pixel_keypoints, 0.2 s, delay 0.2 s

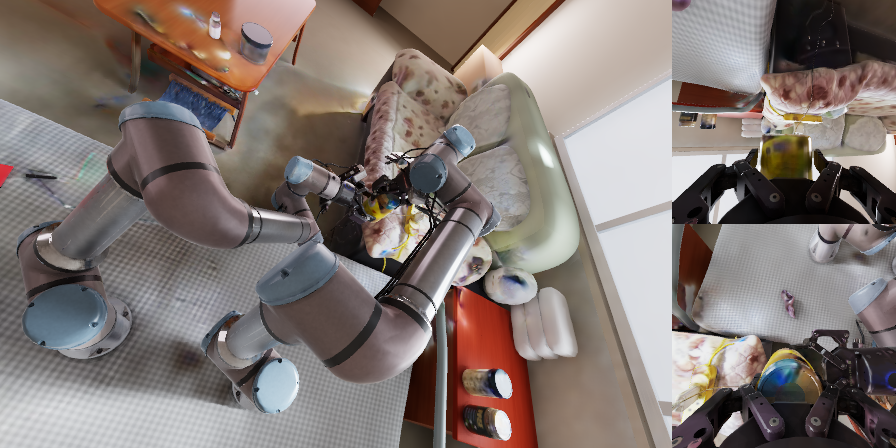R 153 -71 858, -45 41 80, -89 -30 -35, 81. L 126 -55 889, 78 31 55, 2 -88 47, 87. Camera 801, 45 -41 -79

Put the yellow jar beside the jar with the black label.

R571438500554472492538463508 L508452484534450488536495482
